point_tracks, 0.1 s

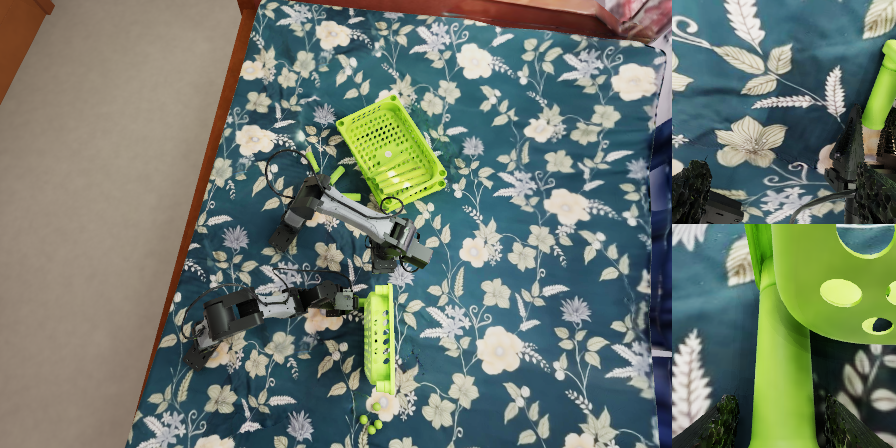R 56 263 1227, 79 18 59, -1 96 -28, 44. L 123 104 1117, -15 32 94, 6 95 -31, 73. Camera 1265, 0 -29 -96
0: (323.9, 300.1, 1.157)
1: (352.7, 292.7, 1.236)
2: (352.8, 311.9, 1.218)
10: (387.3, 247.9, 1.005)
11: (377.6, 272.8, 1.103)
12: (374.7, 243.2, 1.132)

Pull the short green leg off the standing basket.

0: (323.8, 300.2, 1.157)
1: (352.7, 299.2, 1.230)
2: (352.7, 305.2, 1.225)
10: (387.3, 247.8, 1.005)
11: (377.7, 272.8, 1.103)
12: (374.7, 243.2, 1.132)
